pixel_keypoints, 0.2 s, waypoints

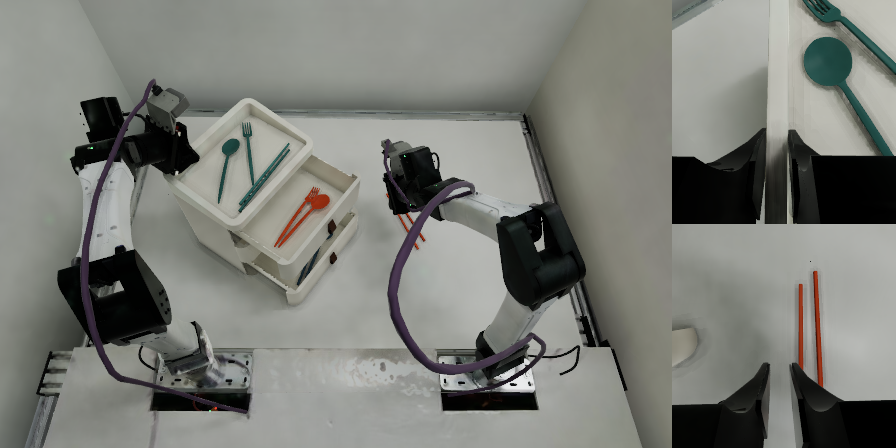R 148 -55 1049, -26 -14 96, 92 -33 20, 14. L -306 -150 887, 48 -35 81, 83 48 -29, 16. Camera 964, 2 -50 -87

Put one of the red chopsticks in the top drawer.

R578464539551467535565459537 L309415499359398502353392497
